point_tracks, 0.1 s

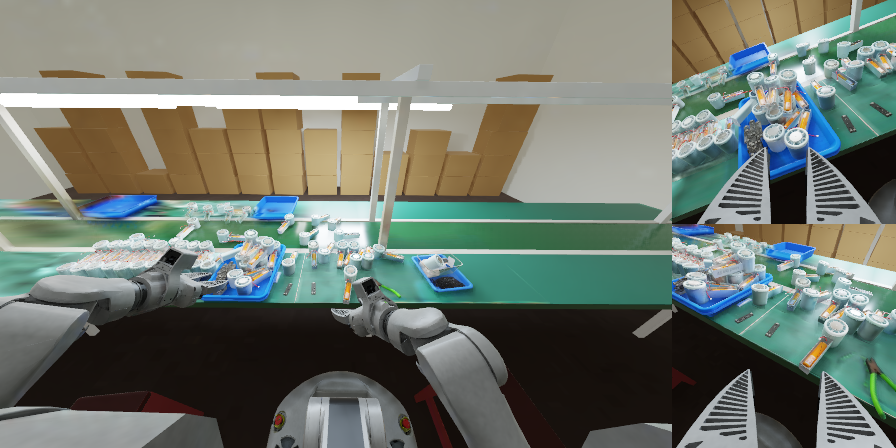R 36 260 617, -35 22 91, 87 -29 40, 86. L -380 177 611, 5 17 98, 93 35 -11, 49. Base. Camera 638, 1 -87 -50
0: (365.5, 312.9, 0.508)
1: (332.6, 313.4, 0.596)
2: (361.0, 298.2, 0.638)
10: (184.2, 285.7, 0.493)
11: (225.0, 284.3, 0.607)
12: (206.1, 275.9, 0.615)
base: (0.000, 0.000, 0.000)

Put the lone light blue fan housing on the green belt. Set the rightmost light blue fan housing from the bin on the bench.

0: (365.5, 312.9, 0.508)
1: (332.6, 313.4, 0.596)
2: (360.9, 298.2, 0.638)
10: (184.2, 285.7, 0.493)
11: (225.1, 284.4, 0.607)
12: (206.0, 275.9, 0.615)
base: (0.010, -0.003, 0.001)
